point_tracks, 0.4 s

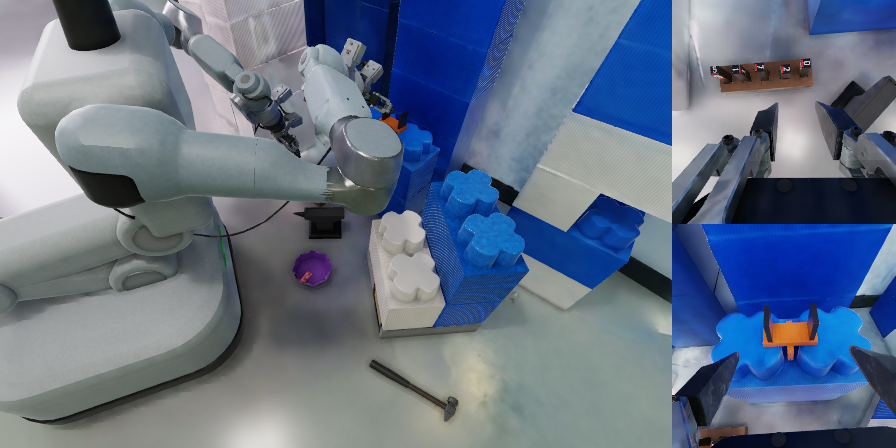R 132 -346 975, 55 -2 84, 71 54 -45, 97. L -138 -242 1141, 28 37 89, 68 58 -46, 34. Camera 1022, 0 -62 -79
0: (361.0, 93.2, 0.875)
1: (366.0, 98.5, 1.002)
2: (396.6, 113.8, 0.949)
10: (280.9, 131.8, 1.035)
11: (300.6, 157.3, 1.129)
12: (290.9, 149.8, 1.153)

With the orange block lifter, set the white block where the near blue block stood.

done
